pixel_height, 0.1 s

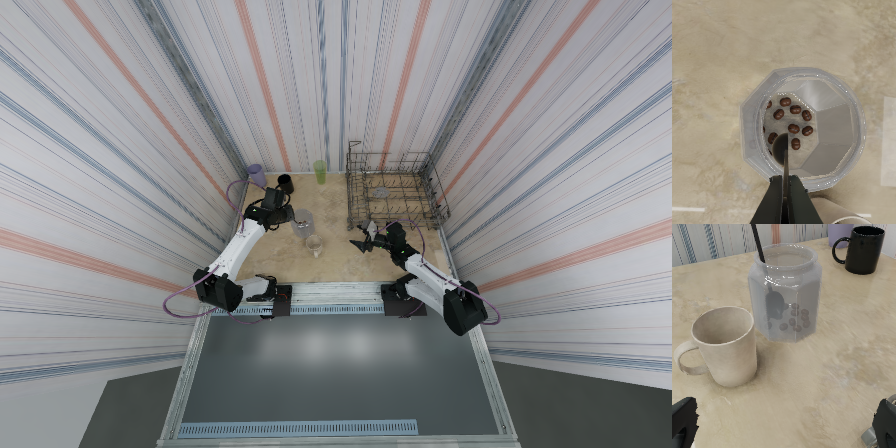R 82 777 388, -87 28 41, 43 1 90, 80. L -218 737 468, 11 82 56, 96 -23 14, 3. Camera 954, -1 87 49, 100 1 0

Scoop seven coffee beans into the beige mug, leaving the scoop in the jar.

R356234178500500500501 L287213218507497497497
